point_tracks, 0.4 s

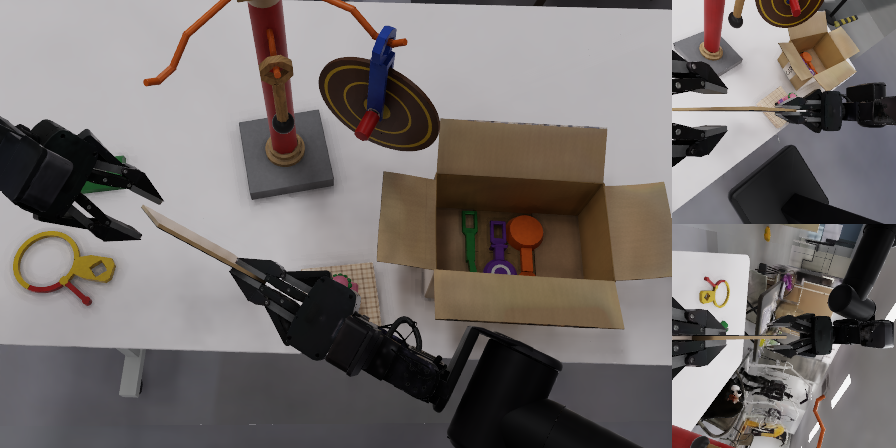R -96 53 715, -86 -48 19, 50 -86 6, 5. L -211 -13 686, 61 39 69, -49 87 -5, 36. Camera 861, 0 -40 -91
0: (342.0, 328.3, 0.692)
1: (242.3, 282.5, 0.714)
2: (253.9, 262.6, 0.715)
10: (29.4, 159.4, 0.603)
11: (122.5, 234.4, 0.685)
12: (149.3, 188.7, 0.687)

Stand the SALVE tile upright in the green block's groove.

0: (342.0, 328.3, 0.692)
1: (243.5, 280.6, 0.714)
2: (252.8, 264.7, 0.715)
10: (54.3, 171.1, 0.622)
11: (142.2, 242.6, 0.703)
12: (167.8, 198.8, 0.706)
